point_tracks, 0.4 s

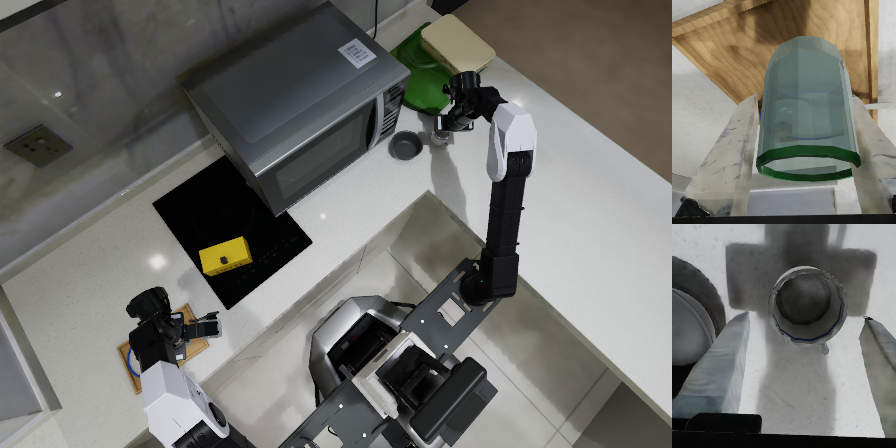R 349 -301 1024, -2 -1 100, 100 -3 2, 68. L -402 293 812, -32 39 86, 22 92 -34, 50. Camera 926, 0 -34 -94
0: (460.8, 117.4, 0.904)
1: (431.6, 129.9, 1.023)
2: (459.1, 129.1, 1.025)
10: (171.3, 335.5, 0.708)
11: (177.6, 354.5, 0.800)
12: (176.2, 325.8, 0.824)

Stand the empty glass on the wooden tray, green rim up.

0: (460.8, 117.5, 0.904)
1: (431.3, 129.9, 1.023)
2: (459.3, 129.1, 1.025)
10: (175.2, 335.9, 0.719)
11: (180.5, 346.1, 0.818)
12: (179.9, 334.4, 0.827)
